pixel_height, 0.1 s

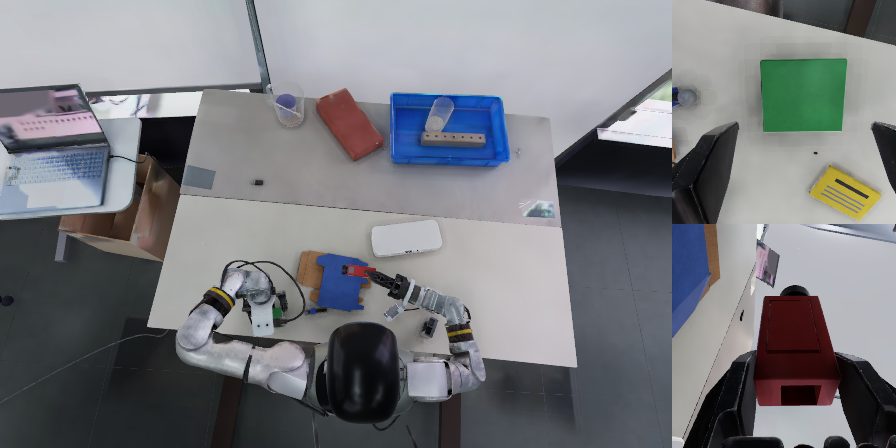R 101 964 193, -91 3 42, -9 -99 -13, 40. L -166 1009 100, 3 97 -24, -99 0 -13, 73. Camera 1084, 1 95 32, 100 -1 0

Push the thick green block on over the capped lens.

R371274120500500500460 L269315068520500503501
